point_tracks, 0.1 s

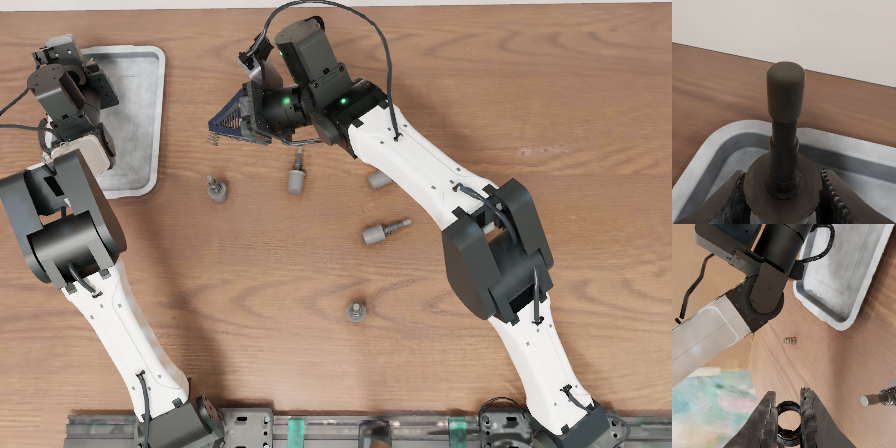R -167 -139 801, -91 16 38, 39 6 92, 14. L -448 -275 990, -27 -72 64, 95 -30 7, 26. Camera 888, -2 -32 -95
0: (293.7, 106.5, 0.756)
1: (212.5, 123.9, 0.786)
2: (226.3, 129.0, 0.817)
10: (81.1, 108.7, 0.914)
11: (95.1, 65.0, 0.992)
12: (69.6, 72.2, 0.989)

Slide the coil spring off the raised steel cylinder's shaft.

0: (291.5, 105.6, 0.755)
1: (213.0, 123.6, 0.790)
2: (221.2, 126.5, 0.809)
10: (79.8, 107.8, 0.921)
11: (83.2, 67.1, 0.998)
12: (72.2, 70.6, 0.996)
